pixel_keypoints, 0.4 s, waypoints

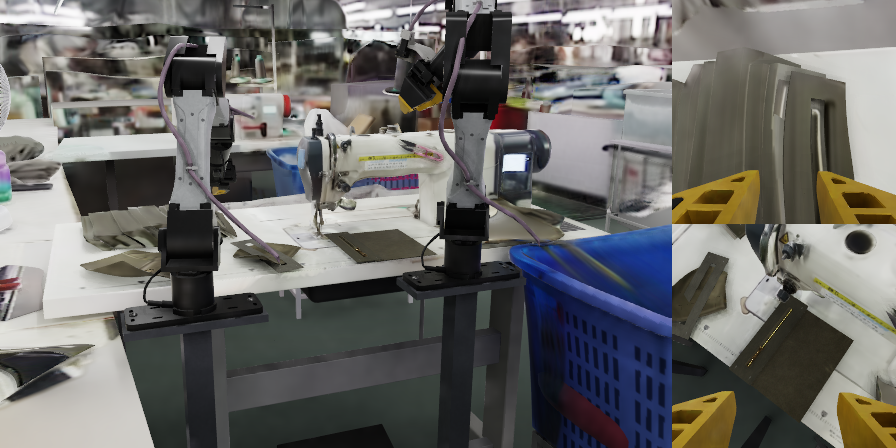R 147 -225 1281, -54 62 56, 58 -21 79, 50. L -292 -78 1528, -29 49 82, 94 -1 34, 27. Camera 418, 0 -96 -27

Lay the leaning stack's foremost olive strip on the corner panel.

R617252500567326498587322502 L380413502383459501359459499
